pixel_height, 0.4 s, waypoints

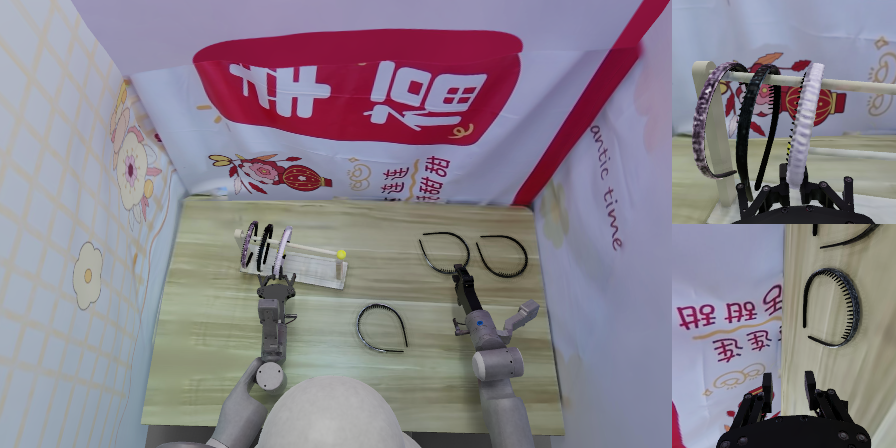R 291 1126 386, -11 44 89, 5 90 -44, 31. L -148 1137 400, -2 3 100, 100 -3 2, 8. Camera 1258, 0 91 42, 100 0 0

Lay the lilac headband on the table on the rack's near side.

R459275132500500500501 L284275265501503487492
